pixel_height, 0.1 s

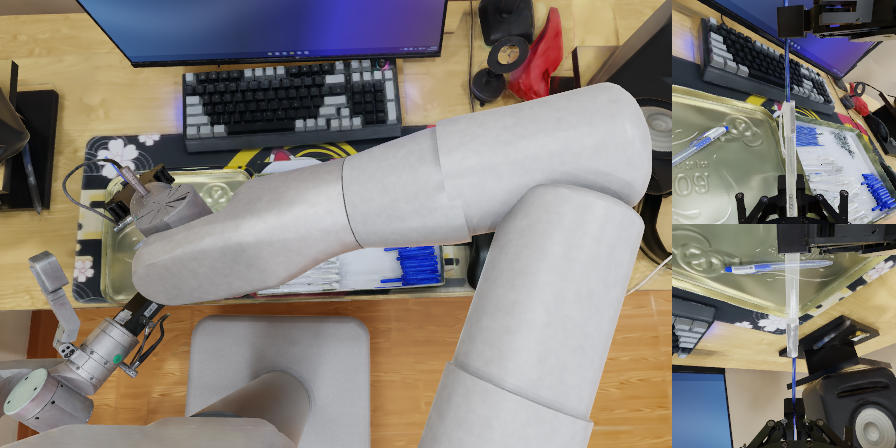R -283 589 195, -57 71 42, -70 -15 -70, 2. L -228 687 115, 52 30 80, 73 -65 -23, 8. Camera 768, -1 97 23, 100 1 0

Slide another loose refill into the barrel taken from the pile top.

R137192172500500500498 L190256082500500500492
